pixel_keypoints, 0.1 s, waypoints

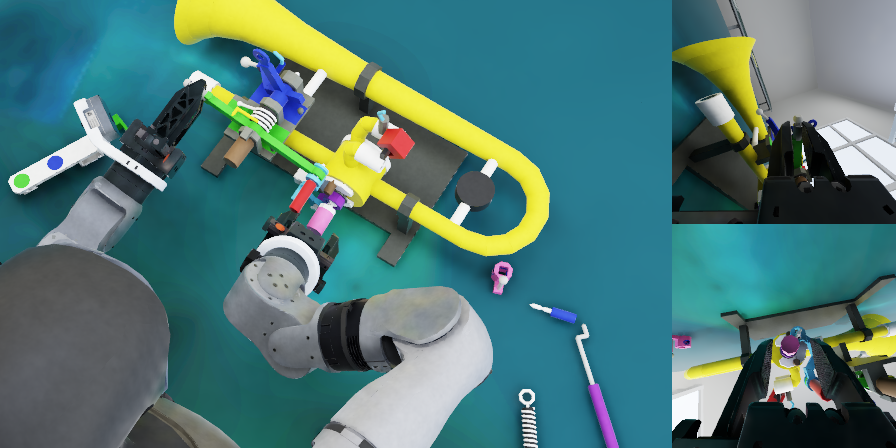R -23 5 935, 24 -38 89, -83 -55 -2, 39. L -147 -142 907, 58 -81 10, 5 -8 -100, 10. Camera 949, 0 -36 -93

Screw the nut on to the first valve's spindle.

R430556506508525493459482511 L292435501358293504361301497
